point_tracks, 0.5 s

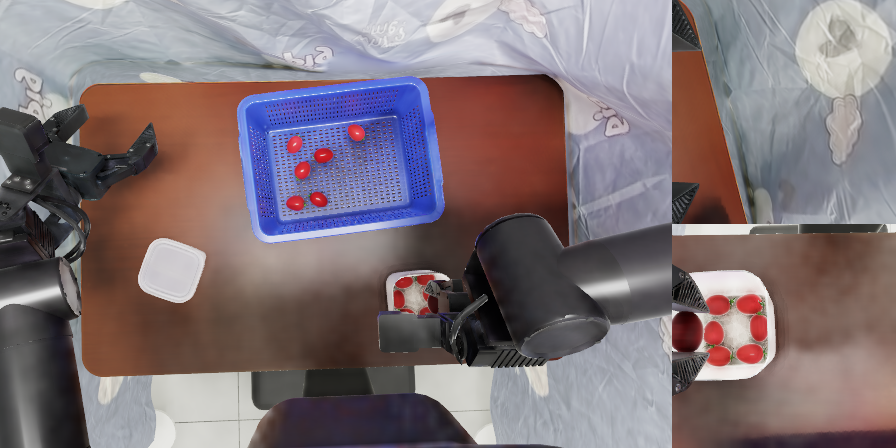R 170 139 664, -4 4 100, -2 -100 4, 35. L -344 -177 619, 17 -76 62, 96 26 5, 103. Camera 788, 3 -2 -100
0: (458.3, 318.0, 0.544)
1: (433.9, 319.4, 0.663)
2: (433.1, 287.7, 0.665)
10: (80.6, 163.7, 0.544)
11: (161.6, 125.1, 0.622)
12: (86.5, 104.4, 0.616)

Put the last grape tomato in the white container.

0: (462.1, 323.1, 0.546)
1: (437.9, 321.7, 0.665)
2: (435.9, 293.0, 0.667)
